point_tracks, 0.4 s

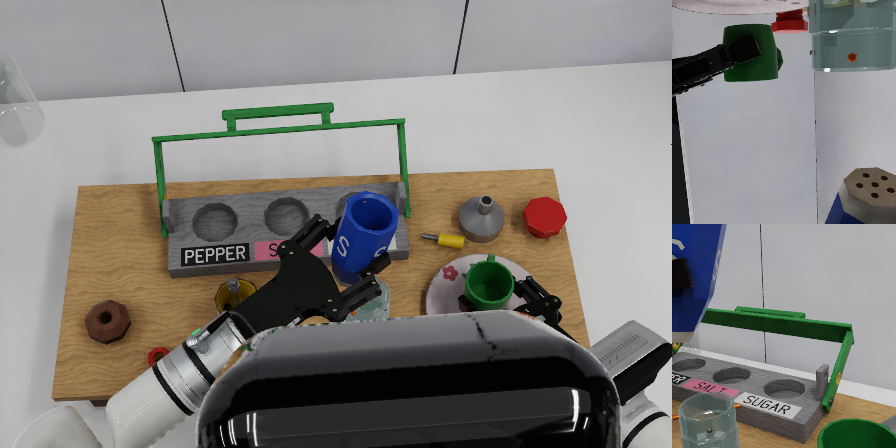R 165 78 892, -51 -52 68, 84 -48 25, 50. L 21 21 786, 79 -60 12, -59 -69 41, 48. Camera 971, 0 -50 -87
0: (569.6, 369.0, 0.810)
1: (464.7, 313.4, 0.883)
2: (516.6, 280.3, 0.900)
10: (256.0, 325.0, 0.771)
11: (336.6, 221.1, 0.800)
12: (380.4, 272.1, 0.772)

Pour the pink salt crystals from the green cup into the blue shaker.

0: (620.6, 280.8, 0.735)
1: (498.6, 265.6, 0.812)
2: (507.8, 237.2, 0.815)
10: (256.0, 325.1, 0.771)
11: (350.6, 237.4, 0.791)
12: (365.7, 255.0, 0.781)
